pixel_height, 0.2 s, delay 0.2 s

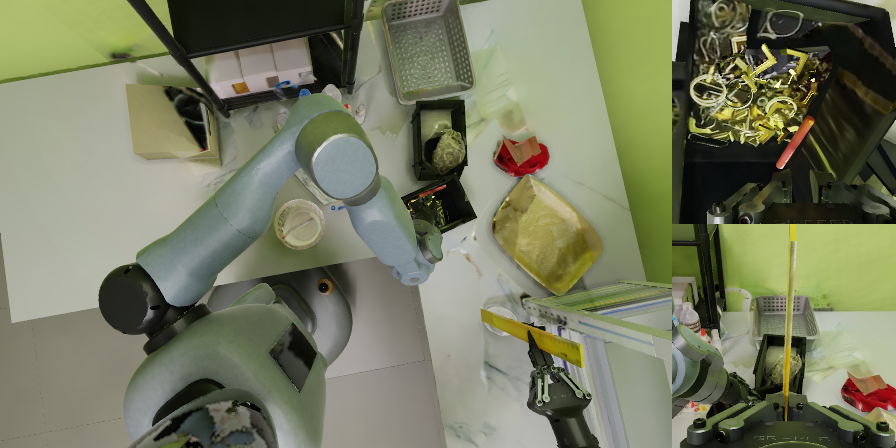R 343 651 -152, -12 50 86, 99 1 13, 3. L 261 977 132, 36 77 53, -63 -22 75, 16. Camera 1052, 1 100 6, 100 -1 0

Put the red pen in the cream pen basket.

R532336400500500500497 L430198054502501502499
